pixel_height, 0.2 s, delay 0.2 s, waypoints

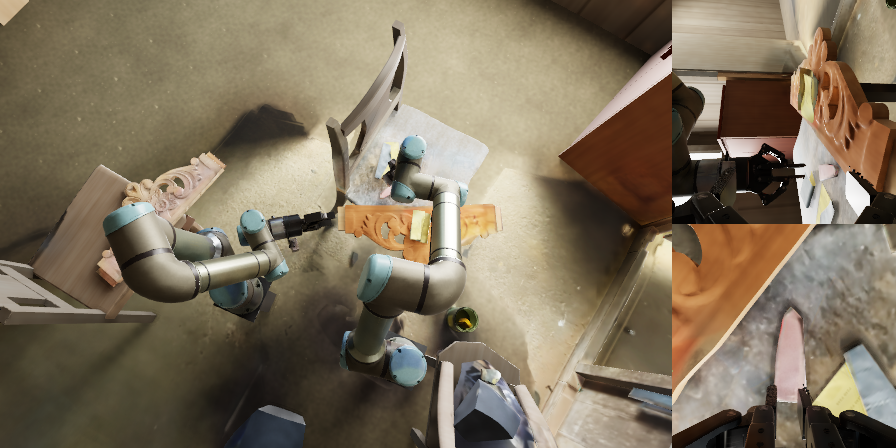R 234 1463 499, 0 100 0, -61 0 79, 19. L -10 1391 340, 97 14 21, -13 99 -3, 87. Camera 1529, 0 97 22, 100 0 0

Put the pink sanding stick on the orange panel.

R397180063500502500499 L333219138500500500499
